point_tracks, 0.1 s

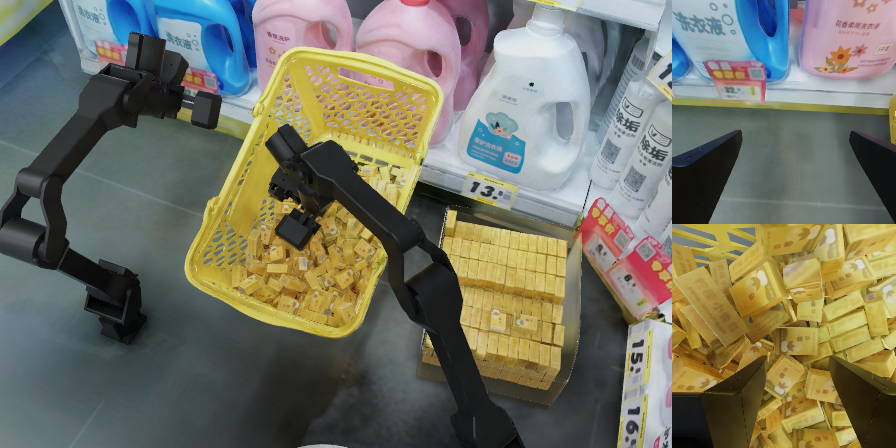R -31 -26 1196, 3 23 97, 56 -81 17, 49. L -276 -231 1198, 28 -15 95, 93 28 -23, 86. Camera 1064, 0 -63 -78
0: (316.4, 193.1, 1.079)
1: (309.6, 225.1, 1.190)
2: (330.2, 196.1, 1.202)
10: (155.9, 100.0, 1.084)
11: (215.4, 109.3, 1.186)
12: (166.4, 96.0, 1.210)

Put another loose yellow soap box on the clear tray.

0: (316.0, 196.5, 1.098)
1: (309.8, 227.2, 1.210)
2: (330.2, 198.6, 1.221)
